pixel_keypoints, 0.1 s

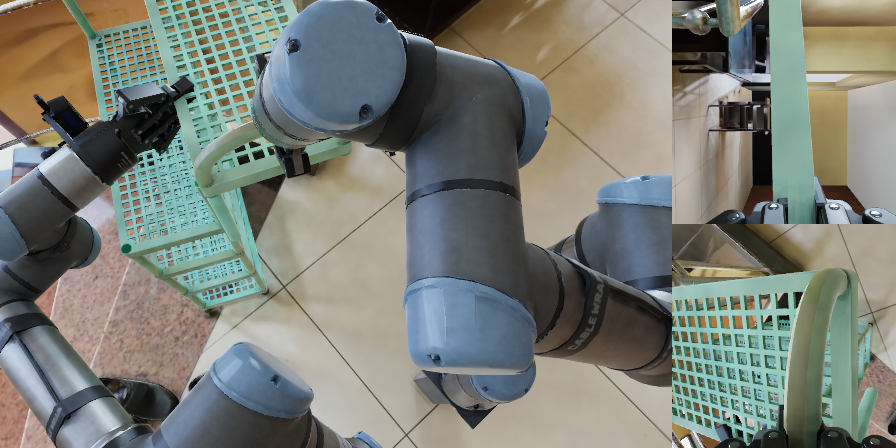R -74 -121 581, -25 -9 96, 24 96 15, 17. L -216 -192 692, 70 -67 25, 0 -35 -94, 18. Camera 1580, 0 -34 -94

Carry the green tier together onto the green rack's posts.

R436334503421342504426367500 L270383502336298514341311490
